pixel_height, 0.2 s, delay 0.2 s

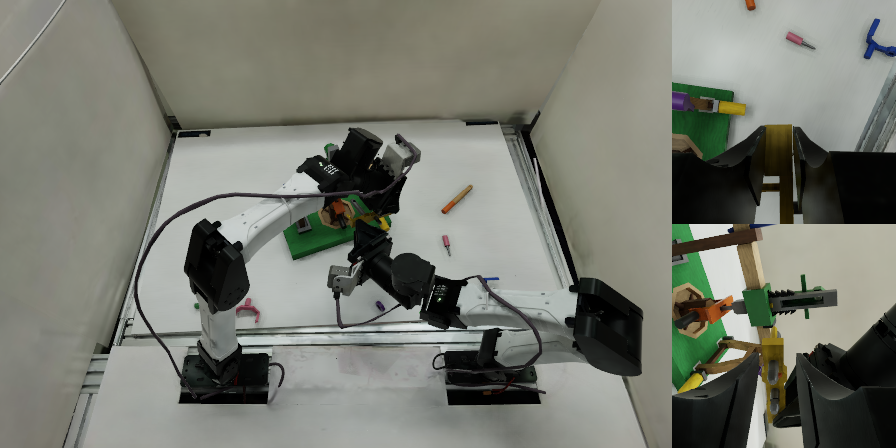R 26 721 430, -68 10 73, 9 -97 23, 29. L 109 734 510, 73 63 27, 47 -17 -87, 21. Camera 964, -2 85 53, 100 3 0

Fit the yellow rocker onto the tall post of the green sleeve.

R353227238501498500501 L393203232500500500479
